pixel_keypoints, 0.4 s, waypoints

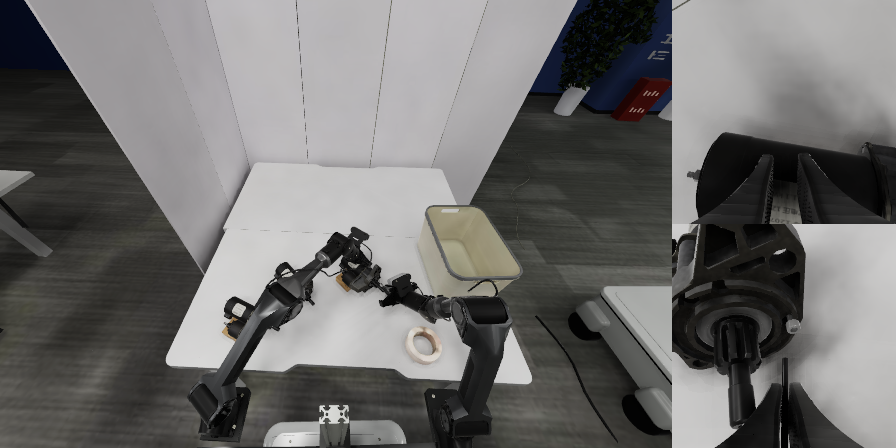R 193 246 970, -45 -6 89, 86 -28 42, 3. L 83 134 1010, 30 32 90, 78 46 -42, 13. Camera 913, 2 -69 -72

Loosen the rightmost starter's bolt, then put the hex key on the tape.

R572610500549595502551593497 L513541504522553506517550501
